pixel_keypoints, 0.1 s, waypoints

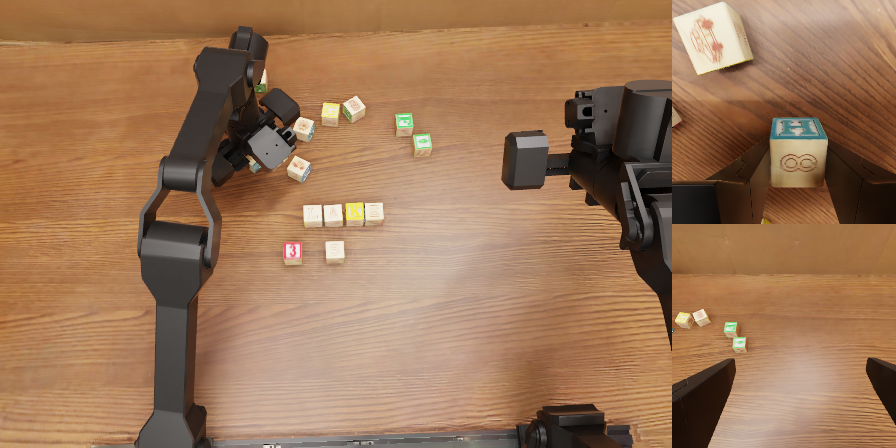R 278 -105 690, -4 -45 89, 100 -6 1, 86. L -141 -114 967, 1 36 93, -70 67 -25, 27. Camera 904, -1 -36 -93

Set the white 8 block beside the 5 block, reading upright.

R772427500682375500768368500 L408334463410404468428380467
